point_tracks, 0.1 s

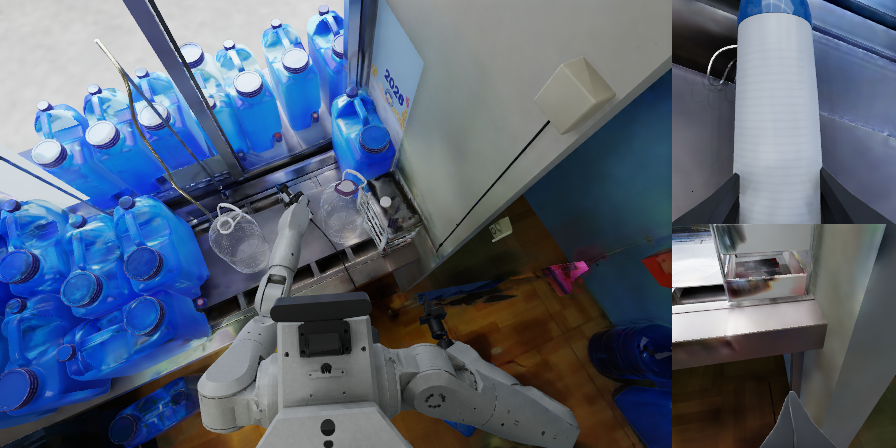R 369 312 1413, -22 -78 59, 97 -22 7, 0. L -189 -96 1604, -17 -5 98, 74 -67 9, 44. Camera 1518, -1 -35 -94
0: (436.4, 326.8, 1.343)
1: (422.7, 299.7, 1.412)
2: (427.3, 298.6, 1.414)
10: (297.4, 203.6, 1.486)
11: (300.9, 199.2, 1.607)
12: (290.8, 208.2, 1.601)

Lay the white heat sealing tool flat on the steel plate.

0: (436.4, 326.8, 1.343)
1: (422.7, 299.7, 1.413)
2: (427.3, 298.5, 1.414)
10: (298.0, 203.4, 1.492)
11: (298.0, 202.3, 1.611)
12: (294.8, 205.1, 1.609)
